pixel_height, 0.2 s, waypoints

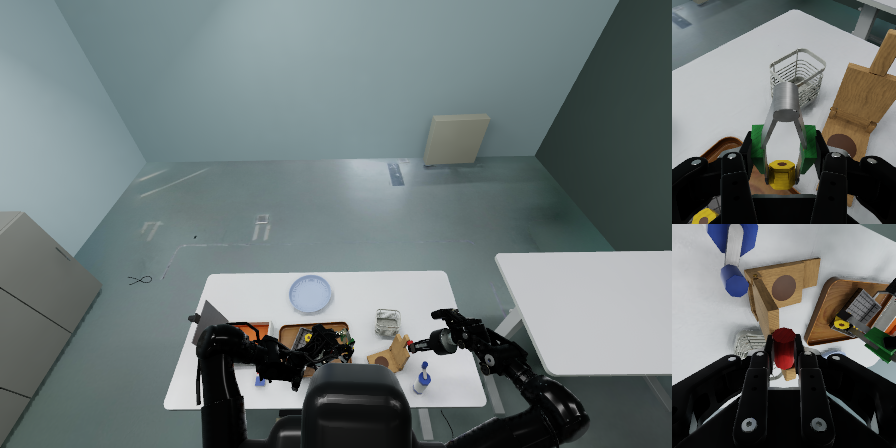R 253 1040 399, -49 85 20, -86 -43 -27, 22. L 22 1039 432, 58 60 55, 69 -1 -72, 49. Camera 1239, -1 72 69, 100 2 0

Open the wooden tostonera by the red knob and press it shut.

R414347200501501500478 L355345193509509488489
